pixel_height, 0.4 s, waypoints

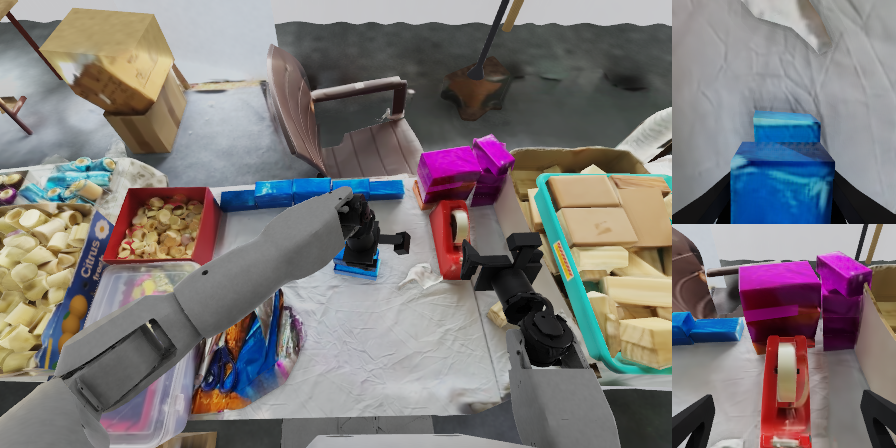R 300 599 292, -3 35 94, 100 0 3, 89. L 72 732 321, 25 97 -5, -20 0 -98, 51. Base. Head 0 60. Camera 802, -1 87 49, 100 1 0

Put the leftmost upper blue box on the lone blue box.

R489244203 L369261054501499500487 B500500500
